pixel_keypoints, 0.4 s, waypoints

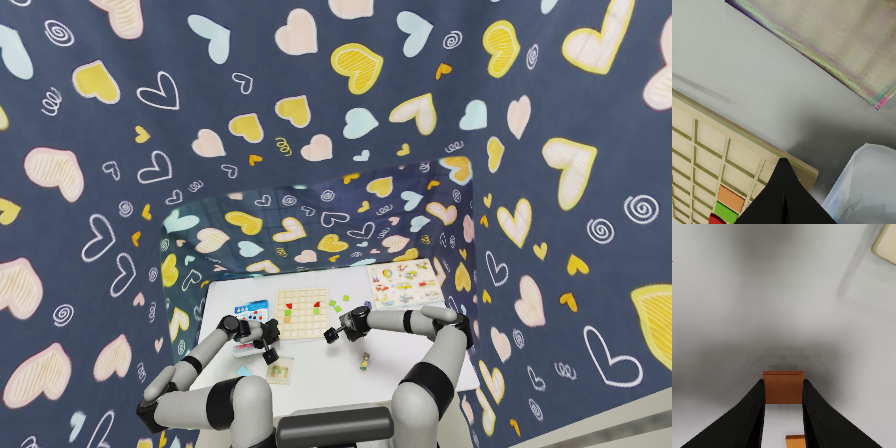R 63 422 1165, 3 68 73, -45 -65 62, 23. L -222 432 1164, 36 49 79, -85 53 6, 0. Camera 1164, -1 -68 -74

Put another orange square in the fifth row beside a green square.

R504631504505659507503647501 L424660500439674500445668500
